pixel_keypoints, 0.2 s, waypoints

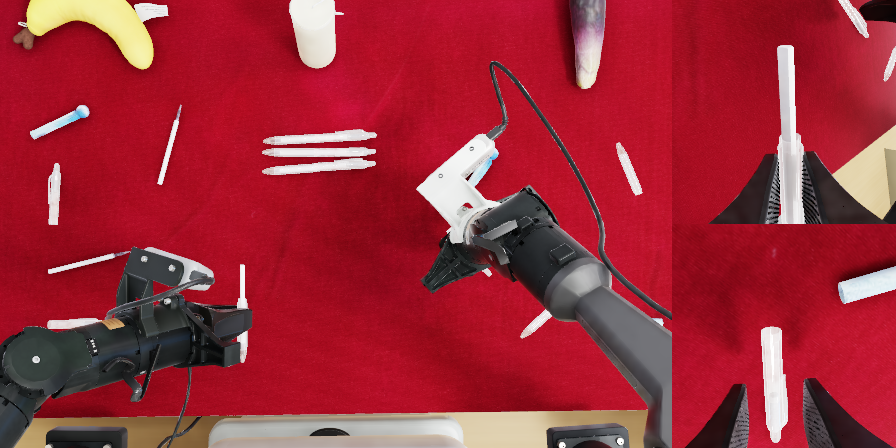R 163 21 805, 1 6 100, 75 -66 3, 26. L -108 101 699, 68 -10 73, 74 14 -66, 10. Camera 853, -1 -5 -100

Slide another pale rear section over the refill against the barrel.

R649520517613545514642507514 L302678500407642505396635495
